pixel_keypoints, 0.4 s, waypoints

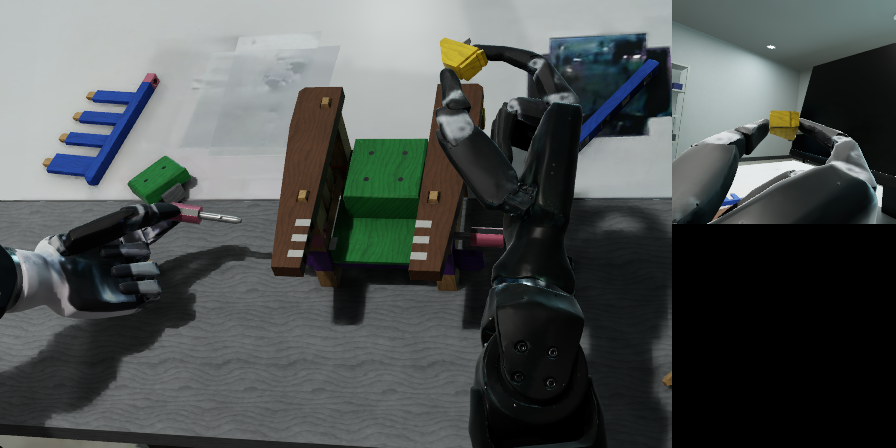R 91 -112 646, -65 -74 15, 76 -63 17, 21, tips 3 90 173, 5 135 184, -7 91 119, -28 92 121, -46 95 119. L -148 -10 854, 82 -57 7, 7 22 97, 14, tips 14 107 163, 16 148 169, 22 103 108, 41 105 108, 58 110 105. Camera 720, -19 -61 -77

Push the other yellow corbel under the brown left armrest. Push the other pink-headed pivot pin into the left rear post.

R746448499618274502638248497t500500500 L263613485376511496370494516t500500500
